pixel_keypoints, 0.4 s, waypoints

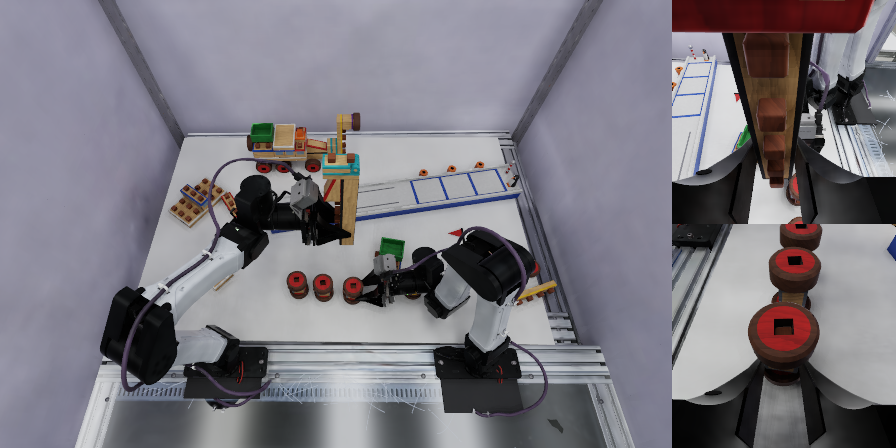R 61 176 968, -98 11 17, -1 -87 50, 32. L 19 5 793, 100 1 1, 0 83 -56, 31. Camera 960, -2 -51 -86

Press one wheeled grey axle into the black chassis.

R580569451533585471532573453 L453501490509507499509495476
